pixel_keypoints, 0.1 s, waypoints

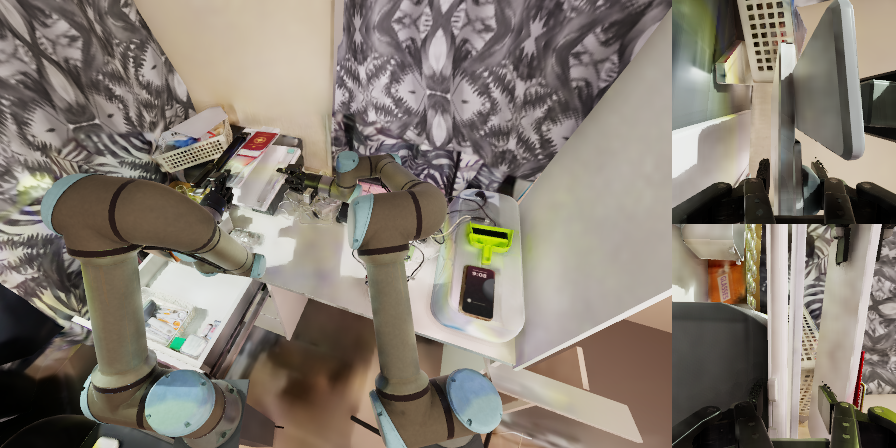R -215 -189 1127, -94 -26 22, -1 -64 -77, 50. L -361 -160 985, 14 -76 63, -5 -65 -76, 38. Camera 919, 1 -63 -77

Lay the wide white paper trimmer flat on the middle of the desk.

R474435505447434501445416509 L380467499393426515395434486
